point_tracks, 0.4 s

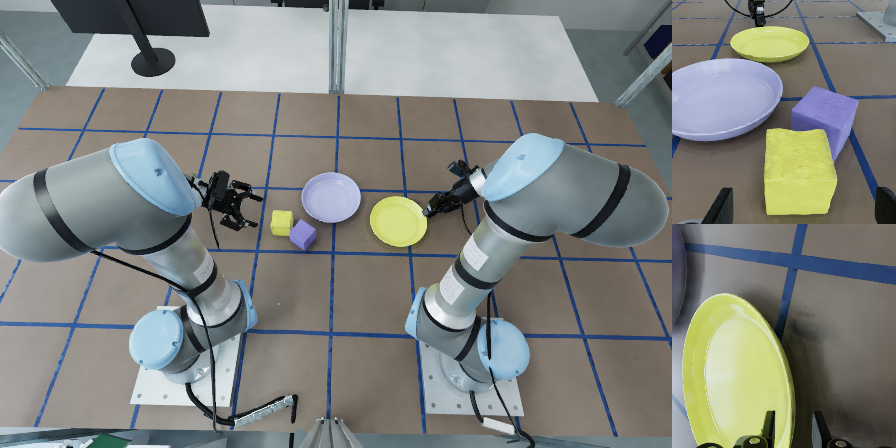R 302 -36 1113, -66 48 58, 71 16 68, 28. L -232 -34 1040, 83 31 46, -7 88 -46, 88. Camera 996, 2 -47 -88
0: (460.8, 193.5, 1.043)
1: (424.7, 211.5, 1.096)
2: (432.4, 214.3, 1.129)
10: (221.2, 199.3, 0.985)
11: (256.9, 228.5, 1.015)
12: (263.1, 197.9, 1.065)

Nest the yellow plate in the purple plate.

0: (455.1, 196.5, 1.055)
1: (422.0, 215.2, 1.116)
2: (425.2, 216.3, 1.130)
10: (221.2, 199.4, 0.985)
11: (256.9, 228.5, 1.015)
12: (263.1, 197.9, 1.065)
